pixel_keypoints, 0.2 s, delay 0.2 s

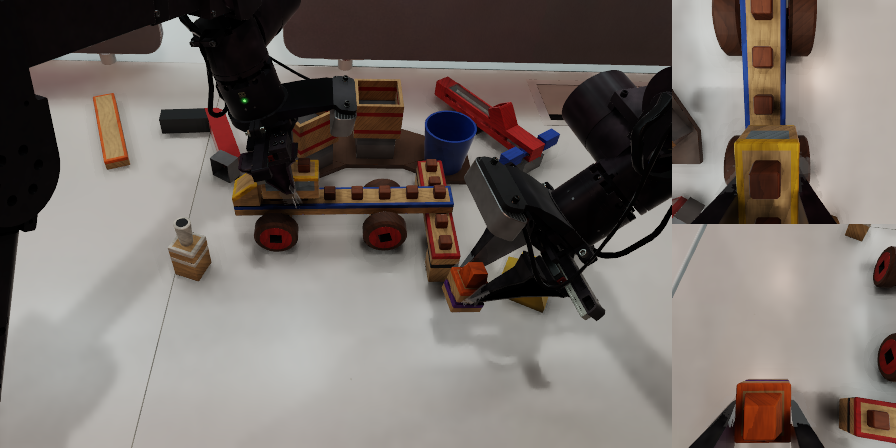R 134 52 539, -71 56 42, -17 -72 68, 31. L -55 -54 639, 25 66 71, 1 73 -68, 31. Camera 533, 2 -68 -74

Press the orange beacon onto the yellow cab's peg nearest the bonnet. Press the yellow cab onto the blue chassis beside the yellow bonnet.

R755473499645595519638570480 L411295511448435527450417494
